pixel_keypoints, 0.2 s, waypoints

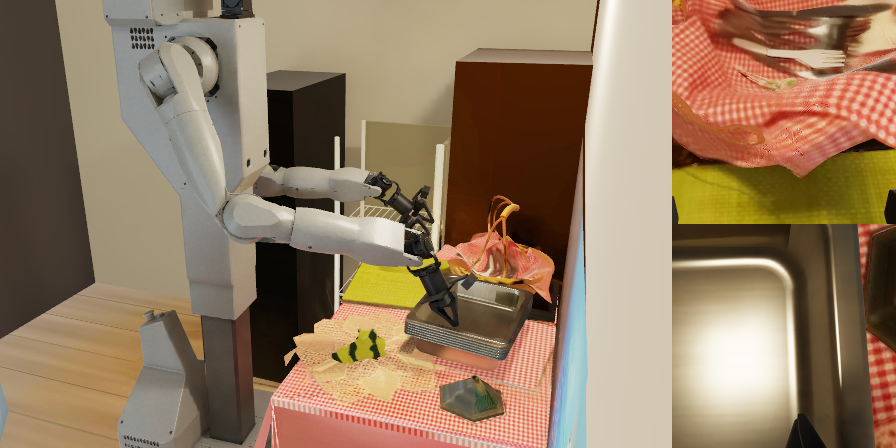R 299 248 1606, 46 89 5, -48 30 -82, 0. L 304 8 2079, 78 62 6, -30 46 -83, 89. Base. Camera 900, 0 -94 -34

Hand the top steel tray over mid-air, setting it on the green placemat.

R597579496620640495617645495 B500500500
